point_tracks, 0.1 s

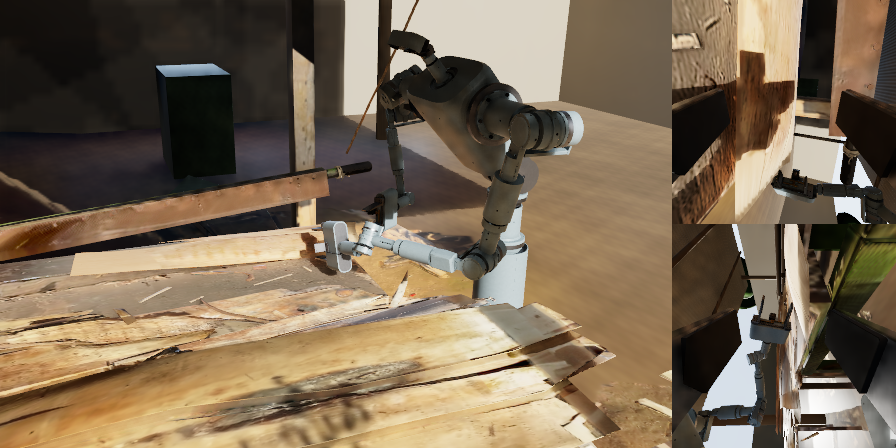R 114 -16 2482, -61 29 -74, 1 93 36, 69. L -58 64 2219, -46 -5 89, -13 -98 -12, 88. Camera 906, 0 -94 -34
0: (384.5, 211.1, 2.571)
1: (366.7, 208.6, 2.466)
2: (366.5, 230.9, 2.498)
10: (335.0, 245.8, 2.112)
11: (316.5, 227.2, 2.213)
12: (320.8, 258.9, 2.225)

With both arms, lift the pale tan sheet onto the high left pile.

0: (381.5, 213.5, 2.571)
1: (363.9, 211.1, 2.466)
2: (363.6, 233.1, 2.497)
10: (334.9, 245.6, 2.114)
11: (316.5, 227.2, 2.214)
12: (320.7, 258.9, 2.227)
